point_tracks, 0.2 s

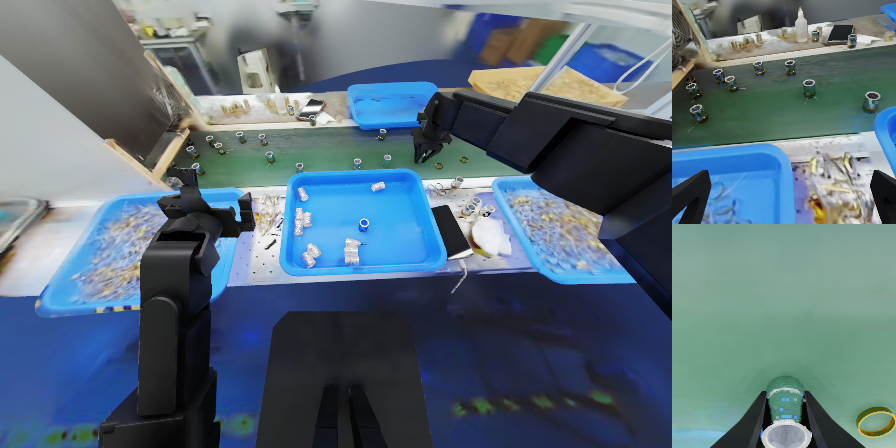R 278 -215 623, 1 50 86, 100 -6 2, 22. L -237 -58 396, -9 -66 75, 99 2 13, 99. Base. Camera 442, 0 -50 -87
0: (436.4, 124.4, 0.519)
1: (413.7, 159.5, 0.622)
2: (426.2, 158.8, 0.623)
10: (196.8, 236.8, 0.306)
11: (253.0, 197.6, 0.404)
12: (192.7, 195.3, 0.388)
base: (0.000, 0.000, 0.000)

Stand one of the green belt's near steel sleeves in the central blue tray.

0: (435.5, 124.3, 0.519)
1: (414.7, 159.3, 0.622)
2: (423.7, 158.9, 0.623)
10: (196.8, 236.7, 0.306)
11: (253.0, 197.5, 0.404)
12: (192.7, 195.2, 0.388)
